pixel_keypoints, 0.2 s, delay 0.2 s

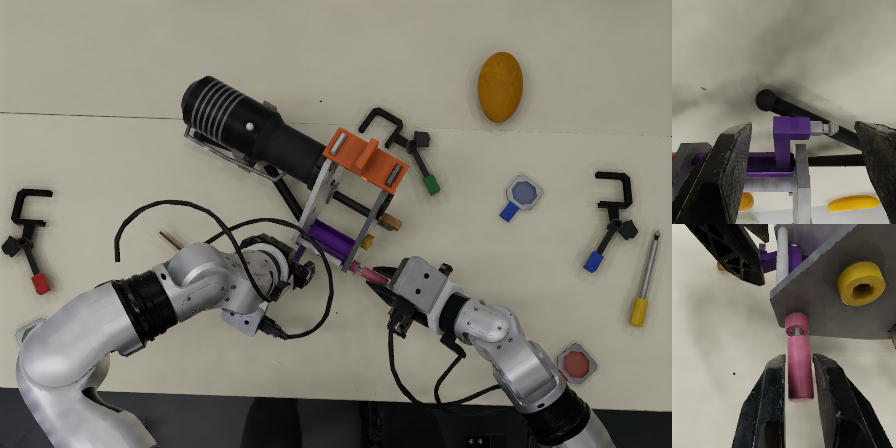R 53 70 772, -75 -30 58, 50 -84 21, 13. L -64 41 786, 21 -12 97, -86 -50 12, 58. Camera 840, 0 -25 -97

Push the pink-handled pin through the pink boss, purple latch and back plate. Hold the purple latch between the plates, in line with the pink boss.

R617634501534589502541569499 L417574475422521479476569479
